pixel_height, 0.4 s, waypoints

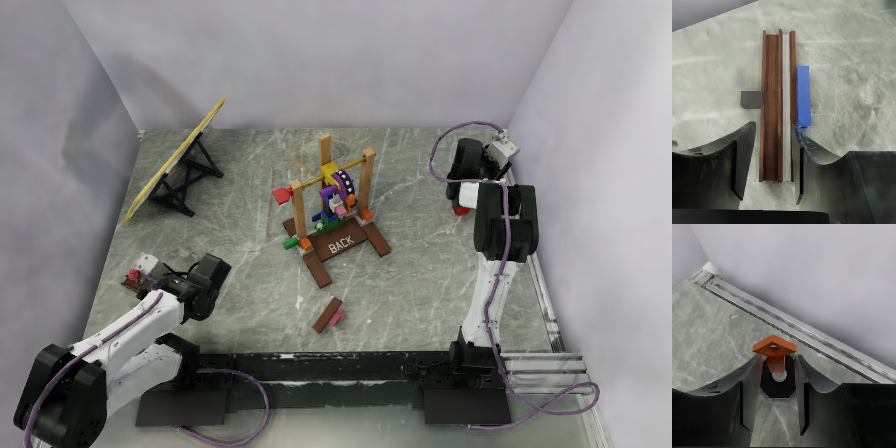R 454 884 697, 81 26 52, 53 0 -84, 31. L -391 898 346, -79 46 41, 45 -4 89, 35. Camera 963, 1 86 51, 100 -1 0

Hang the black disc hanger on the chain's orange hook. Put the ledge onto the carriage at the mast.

R496172079500500500499 L162299052498499502501
